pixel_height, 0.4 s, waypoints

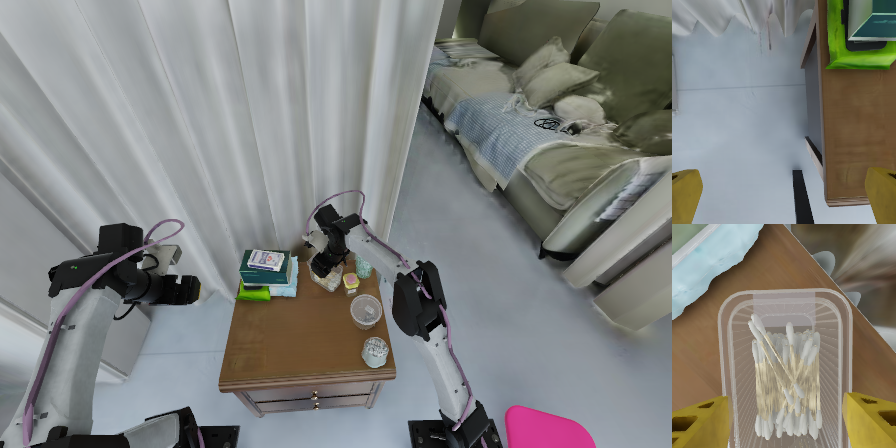R -21 731 532, -26 94 20, 60 -1 80, 57. L -372 583 342, -1 91 42, 100 0 2, 85. Camera 822, 1 71 70, 100 -2 0

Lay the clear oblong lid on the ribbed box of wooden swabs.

R326265093500500500523 L173292238500500500501
